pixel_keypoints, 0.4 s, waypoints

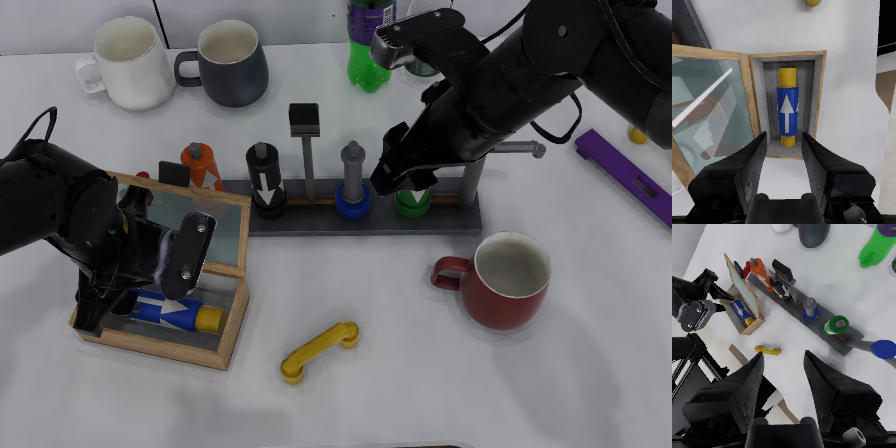R 62 -50 605, -45 35 82, 72 -40 56, 49. L -205 60 697, -1 39 92, -23 89 -38, 42. Camera 719, -2 -50 -86

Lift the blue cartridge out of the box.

R654317500541440498596395502 L266528502290641497313552502
